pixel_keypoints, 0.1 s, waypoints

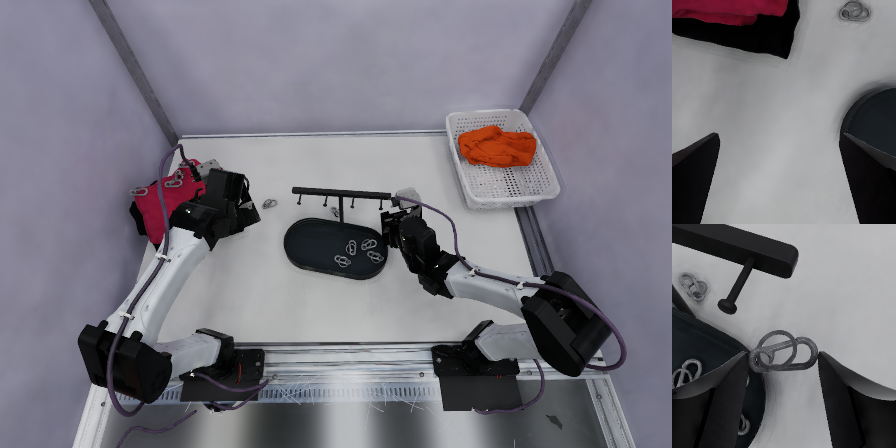R 151 -9 959, -19 -63 75, 97 -25 3, 47. L -252 -5 885, -25 -17 95, 90 -40 17, 84. Camera 955, -2 -52 -86

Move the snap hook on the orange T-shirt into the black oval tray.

R537566513520516508528513507 L394511500416484500375510500
